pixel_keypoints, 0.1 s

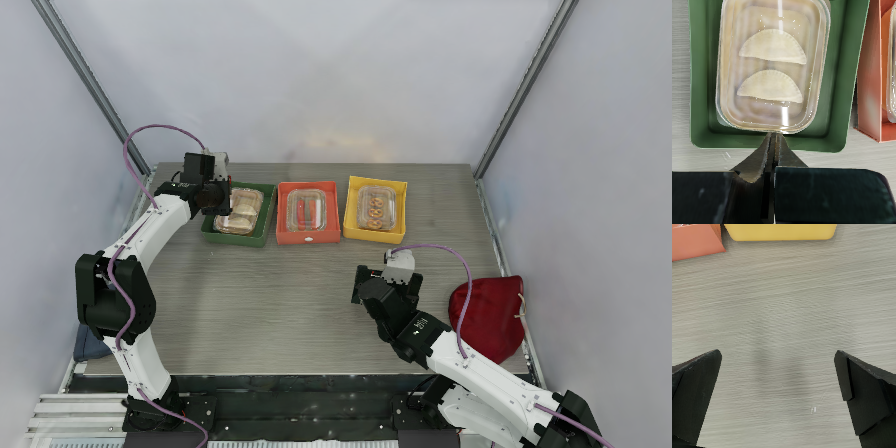R 108 150 854, 2 -44 90, 99 14 4, 93. L -300 -44 979, 7 -9 99, 100 -2 -7, 0. Camera 940, 3 -55 -83

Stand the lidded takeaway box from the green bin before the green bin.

L372468503394464502388463502
